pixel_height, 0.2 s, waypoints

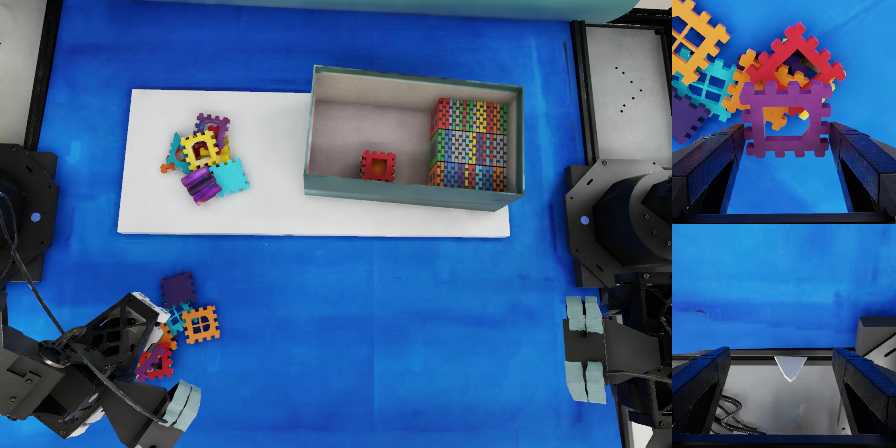R 354 529 -35, 2 100 0, 2 0 100, 58. L -220 589 -52, 1 100 0, -56 1 -83, 46. Camera 655, 6 98 20, 100 -6 0

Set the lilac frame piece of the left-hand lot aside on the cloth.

R606342125500500500499 L167343059500485500493
